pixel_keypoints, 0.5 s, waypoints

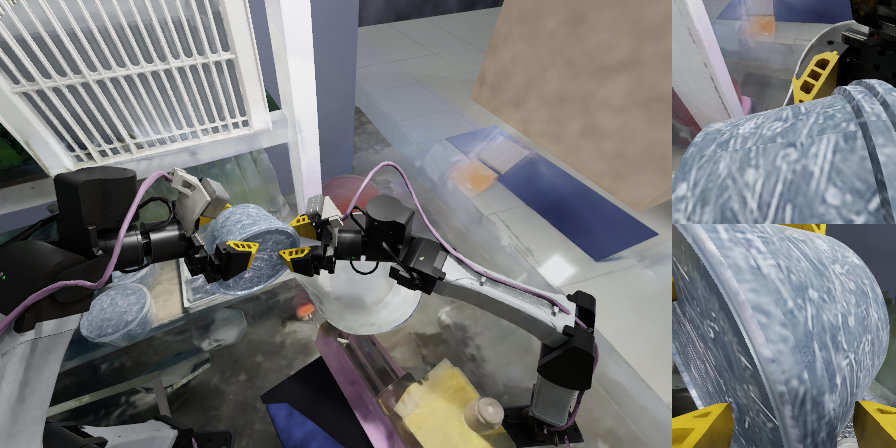R -86 33 540, -100 -4 9, 9 -75 66, 53. L -163 8 489, 71 -14 69, 60 64 -48, 93. Camera 836, -1 -64 -77

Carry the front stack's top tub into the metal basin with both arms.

R561521461490528459497483450 L385500526470512495454466467
